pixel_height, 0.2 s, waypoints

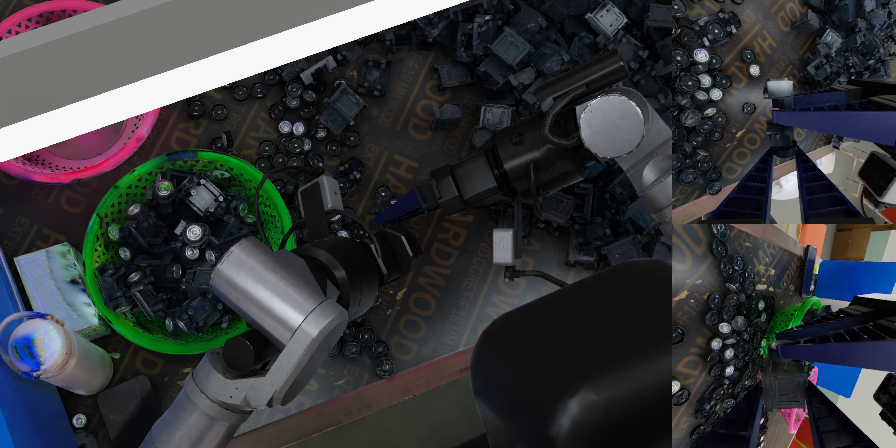R 62 1060 309, -81 50 -31, -43 -86 -28, 40. L 77 1061 269, 44 80 42, 78 -57 27, 23. Camera 1211, 0 96 28, 100 0 0

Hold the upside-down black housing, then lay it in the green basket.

R388220151500500500475 L400247153501500500482
